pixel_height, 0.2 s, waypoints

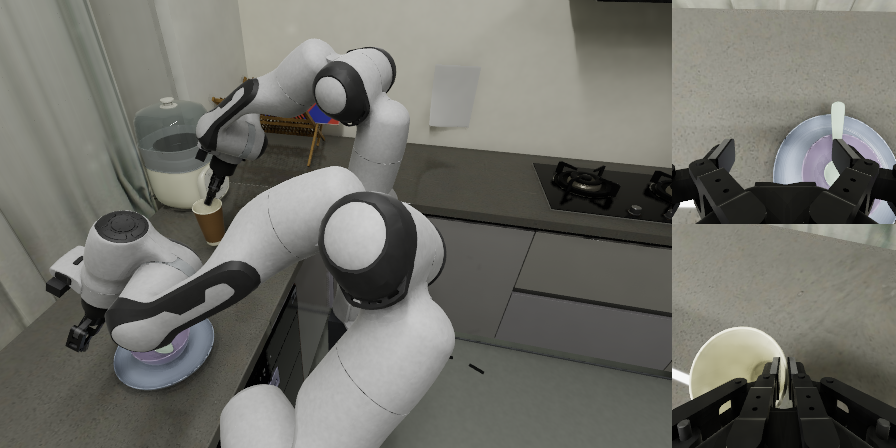R -399 622 1007, -47 87 -12, -11 8 99, 7. L -480 613 494, -49 86 12, 23 0 97, 85. Camera 816, 0 58 81, 100 0 0

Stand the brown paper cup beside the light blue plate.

R197223191498463501493 L099328203500500500501
